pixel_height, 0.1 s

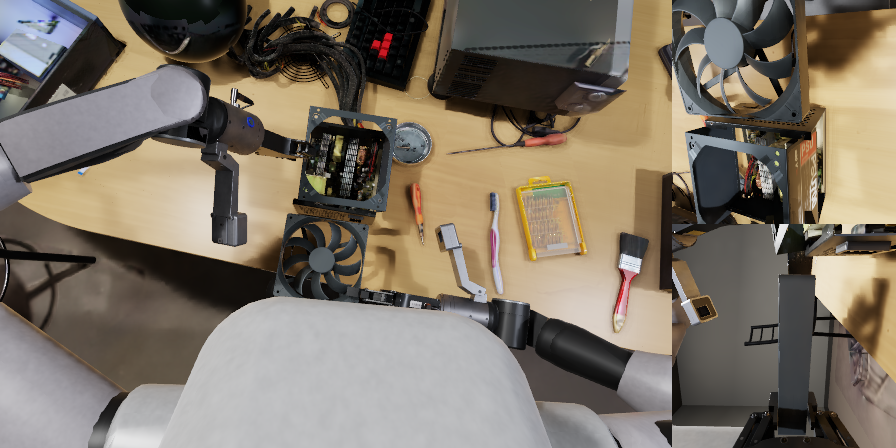R 31 731 25, -99 0 17, 0 100 0, 25. L -60 688 249, 44 89 13, -89 41 19, 29. Camera 834, 0 98 19, 100 0 0

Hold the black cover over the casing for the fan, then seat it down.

R355293104500500500475 L301155145500500500501
